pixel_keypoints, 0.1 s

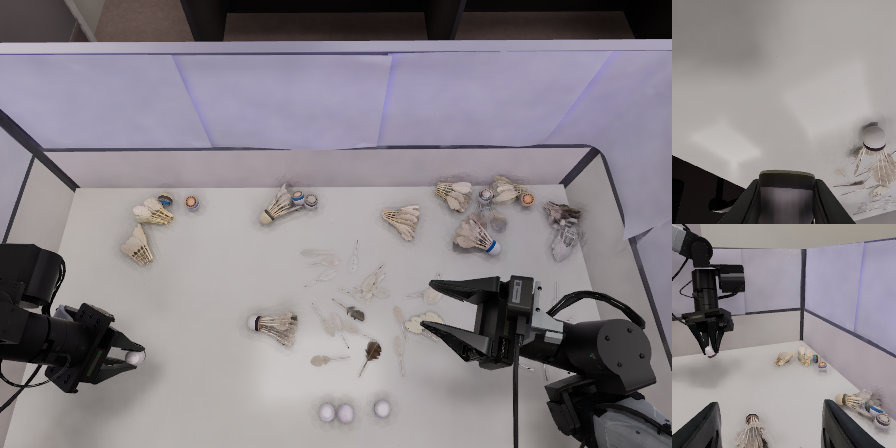R 125 102 533, -96 -29 2, 28 -87 41, 50. L -303 194 633, 44 40 81, 37 -90 24, 24. Camera 763, 0 -43 -90

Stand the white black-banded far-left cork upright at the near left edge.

R693665500595666498605580502 L226725514312730498303770490
